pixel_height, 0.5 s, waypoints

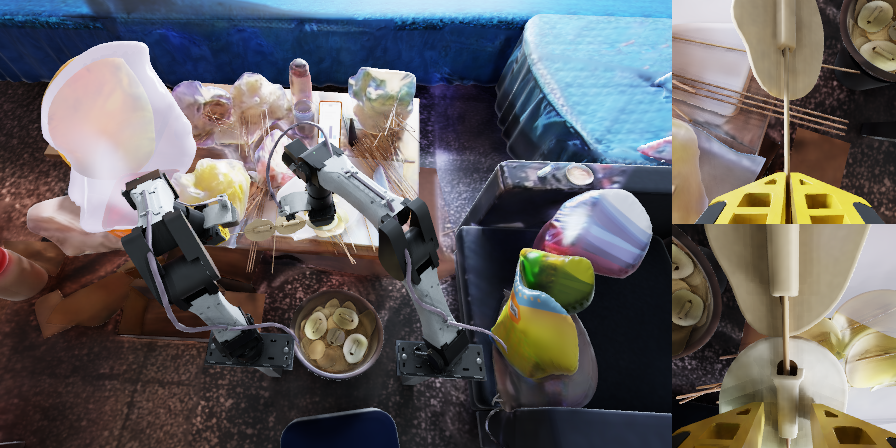R -39 805 465, -3 100 5, -21 -5 98, 22. L -280 809 411, 49 86 11, 22 0 -97, 1. Camera 1363, 0 88 48, 100 0 0

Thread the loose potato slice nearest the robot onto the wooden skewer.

R321214566500500500511 L225235554500500500499
